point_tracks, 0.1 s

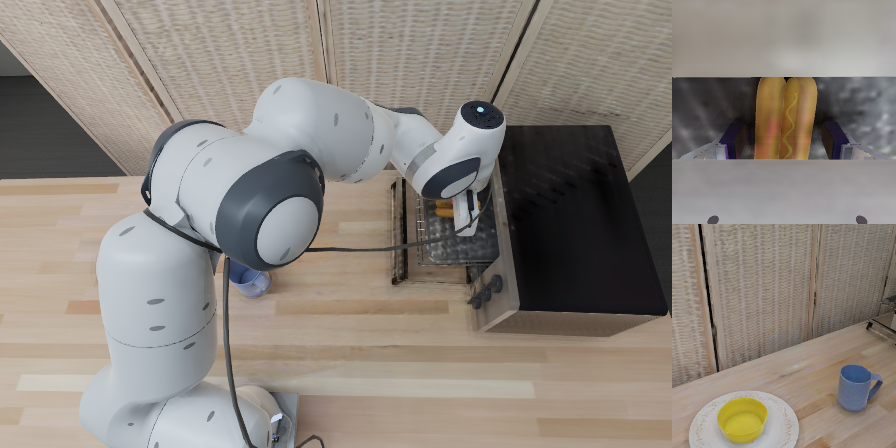R 273 -37 891, 13 47 88, -6 89 -46, 66. Camera 927, -7 -46 -89
0: (465.4, 177.3, 0.786)
1: (455.6, 191.5, 0.910)
2: (458.7, 224.5, 0.871)

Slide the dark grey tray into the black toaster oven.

0: (466.3, 173.3, 0.774)
1: (456.7, 187.9, 0.899)
2: (459.8, 221.4, 0.860)
